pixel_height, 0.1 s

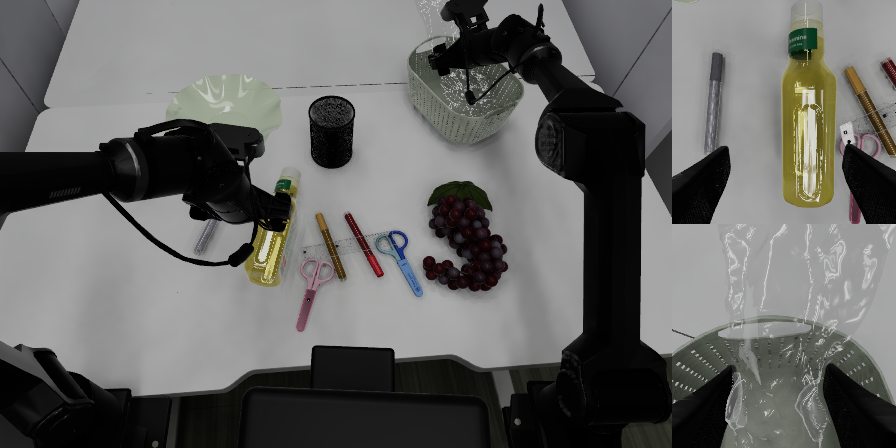R 228 596 777, -27 65 71, 91 -7 41, 63. L -122 580 381, 5 95 31, 99 0 -17, 84. Camera 697, 1 84 54, 100 -1 0

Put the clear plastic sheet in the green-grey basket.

R448059090500502499460 L259217110500501500501
